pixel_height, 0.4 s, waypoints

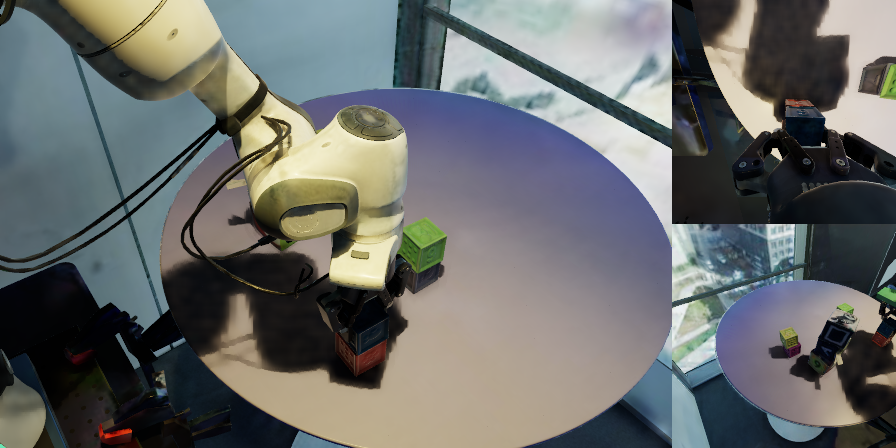R 37 724 553, 0 100 0, 82 0 57, 55. Camera 807, 0 69 72, 100 0 0

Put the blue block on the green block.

R376283141500500500460
